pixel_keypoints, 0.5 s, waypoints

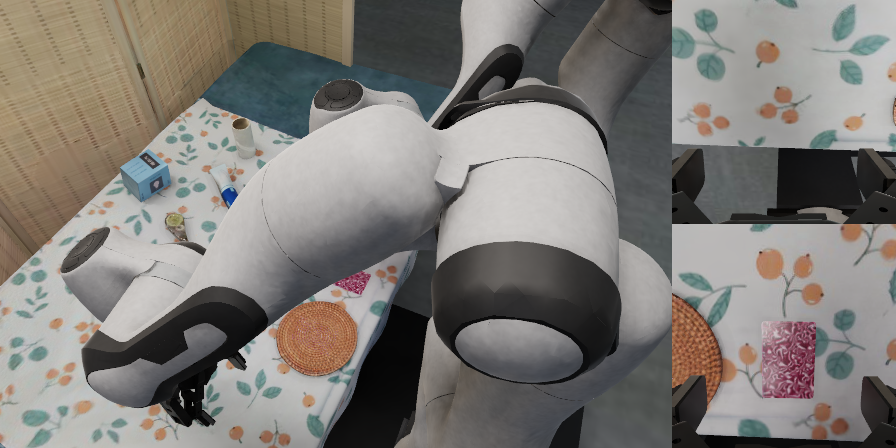R -2 19 977, -2 62 78, 41 -71 57, 85. L -170 257 774, 34 70 63, 41 -71 57, 85. Camera 926, 0 -62 -79

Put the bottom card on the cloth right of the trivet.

R496450503484544502508482504 L348687500408704502370800499
